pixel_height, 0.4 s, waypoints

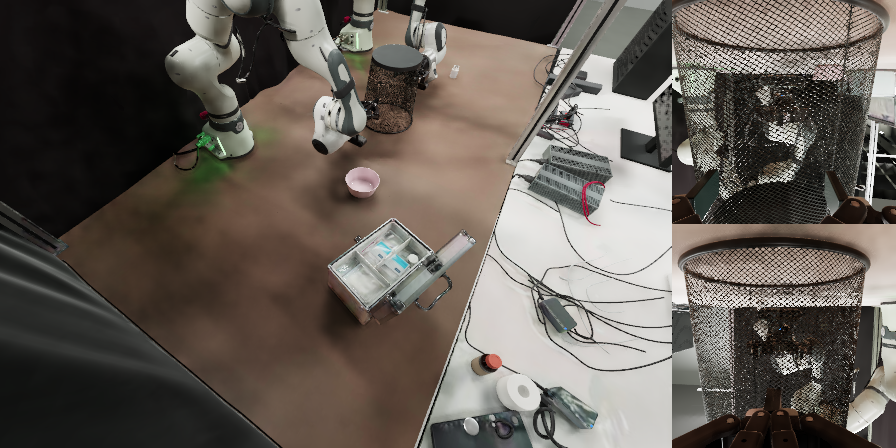R 162 633 1039, 61 1 79, -79 0 61, 0. L 296 629 1211, -61 0 -79, 79 1 -61, 88. Camera 768, 1 82 58, 100 -1 0

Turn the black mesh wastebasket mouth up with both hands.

R377102134500500500501 L402080137500500500500
